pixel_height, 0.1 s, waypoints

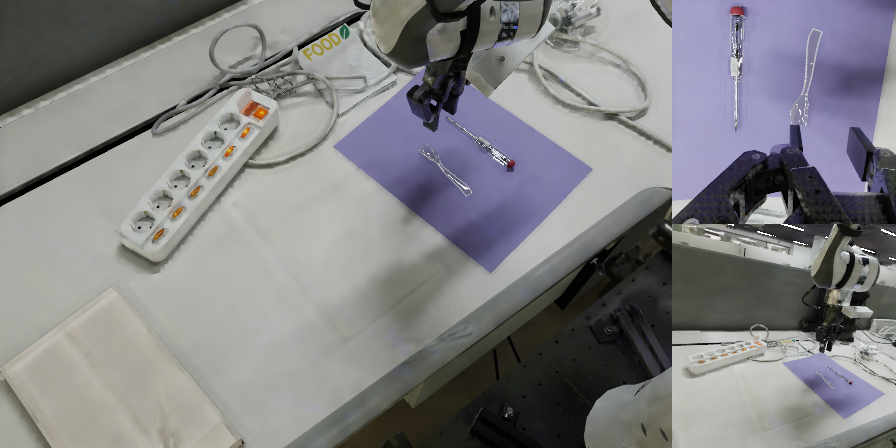R 152 747 601, 4 100 -5, -68 -1 -73, 39. Camera 872, 0 87 49, 100 0 0

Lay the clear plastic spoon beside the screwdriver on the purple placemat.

R449110153500502499501
